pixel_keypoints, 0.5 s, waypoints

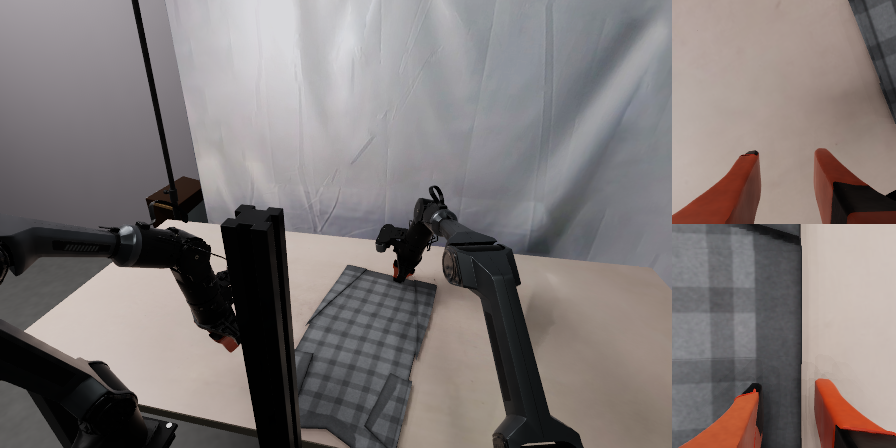R 171 132 978, -19 72 67, 36 -58 73, 30. L -209 218 697, 12 79 60, 75 32 -58, 32. Camera 620, 0 -87 -49

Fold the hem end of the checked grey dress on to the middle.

R578539508563587521565579498 L370607500398679503385661498
